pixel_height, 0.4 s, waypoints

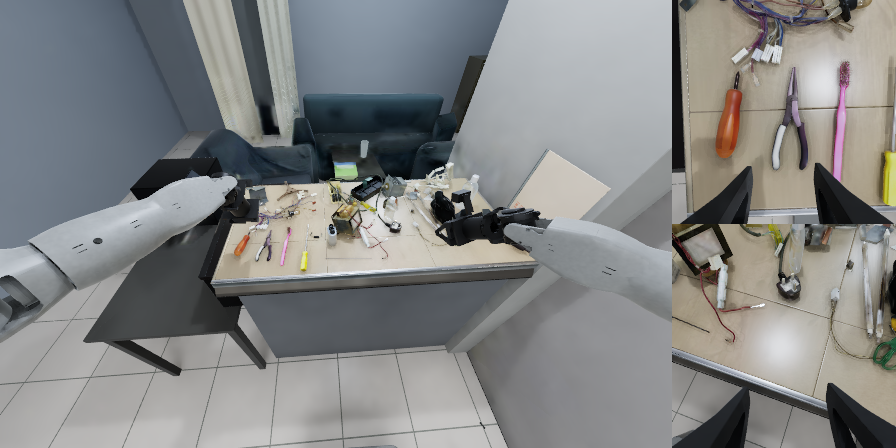R 326 490 473, -29 71 64, 92 1 40, 50. L -290 533 563, -1 91 41, 100 -1 4, 40. Base. Head -3 45. Camera 704, 0 70 71, 100 0 0

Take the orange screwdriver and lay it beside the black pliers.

R445230215500500500501 L251220169500500500501 B500500500
